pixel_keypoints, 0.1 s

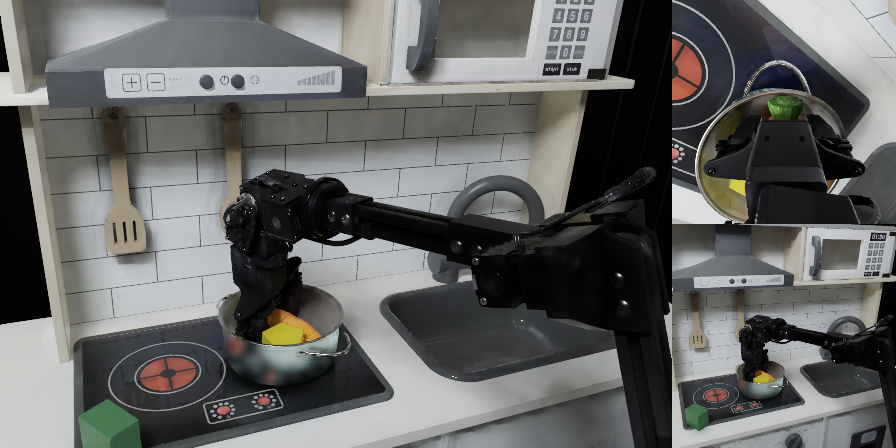R -65 101 607, -3 79 61, 52 -51 69, 40. Camera 356, 4 -93 -38

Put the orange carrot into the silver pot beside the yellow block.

R431497493420663496452613492
